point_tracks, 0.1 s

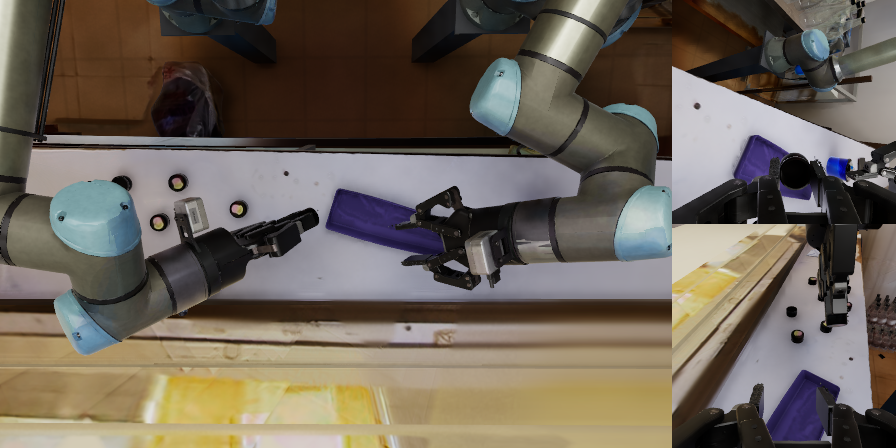R 105 27 726, -73 9 68, -28 -95 -16, 48. L -52 -3 728, 75 -36 56, 61 3 -79, 29. Camera 848, -1 21 -98
0: (486.1, 236.4, 0.644)
1: (414.7, 264.8, 0.731)
2: (402.9, 220.2, 0.720)
10: (228.4, 254.9, 0.661)
11: (309.8, 222.6, 0.708)
12: (291.1, 221.8, 0.747)

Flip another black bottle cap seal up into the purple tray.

0: (482.1, 229.6, 0.641)
1: (404.8, 266.1, 0.711)
2: (391.2, 220.4, 0.700)
10: (225.6, 268.2, 0.659)
11: (307.9, 234.6, 0.698)
12: (302.2, 233.4, 0.715)
